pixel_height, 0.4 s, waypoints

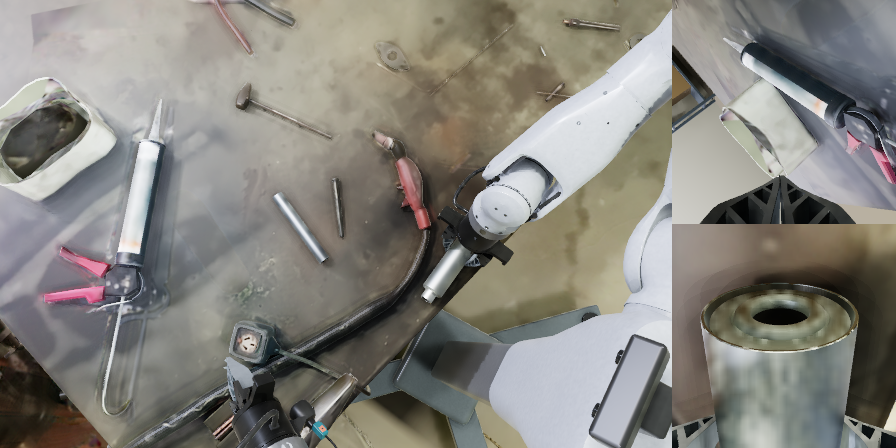R 228 1036 143, -15 95 -28, 80 -5 -60, 40. L -155 804 -44, -51 50 71, -23 71 -67, 0. Camera 1055, 0 98 19, 100 0 0

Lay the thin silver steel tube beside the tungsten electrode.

R457255018501500500515 L226364251
